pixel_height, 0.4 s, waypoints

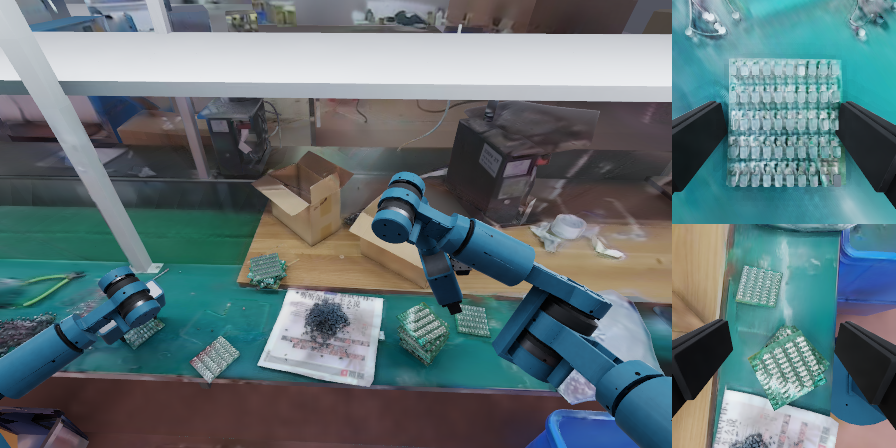R 240 551 426, 44 90 1, 1 0 -100, 72. L -510 724 459, -36 90 25, 59 1 81, 72. Base. Camera 746, 0 64 77, 100 0 0

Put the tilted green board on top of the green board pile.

R450293195500500500500 L137326021500500500473 B500500501
